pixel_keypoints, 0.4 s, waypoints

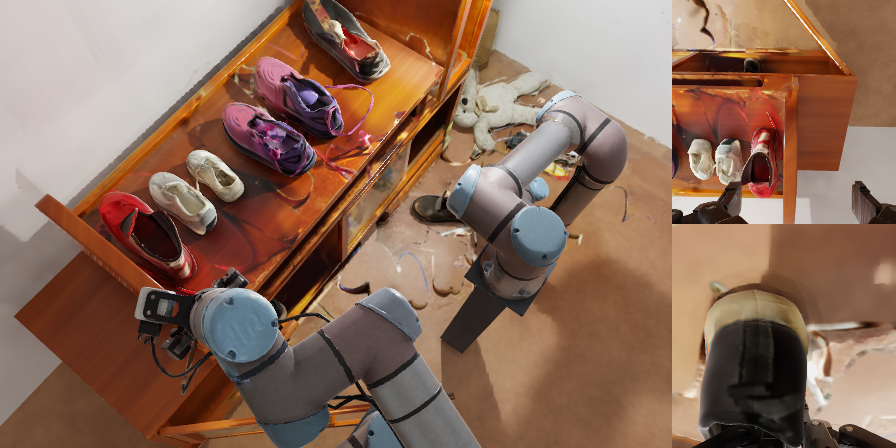R 481 -27 2082, -56 28 78, -10 91 -40, 13. L -216 134 895, -38 8 92, -61 72 -32, 88. Camera 1871, 0 -41 -91

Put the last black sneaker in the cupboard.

R663468482636480481636487483 L377636500338670499387587501
